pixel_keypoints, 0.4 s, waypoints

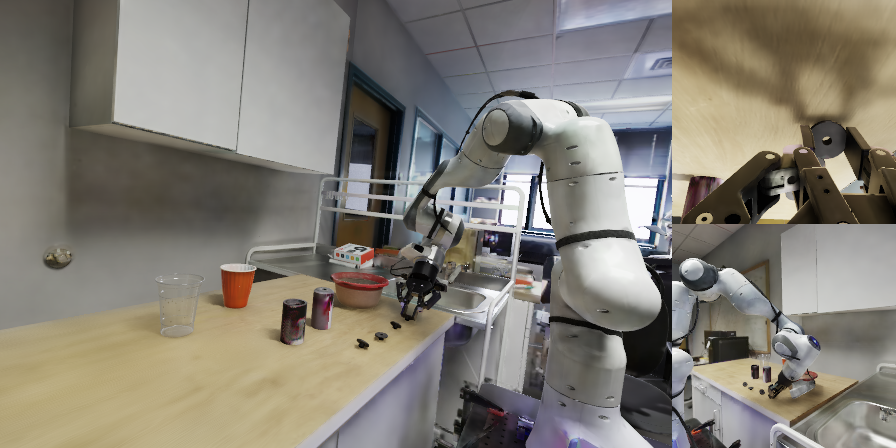R 210 257 930, -44 74 -51, 83 12 -54, 30. Camera 464, 9 -99 -6

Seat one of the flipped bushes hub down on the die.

R561533440546590449553592466
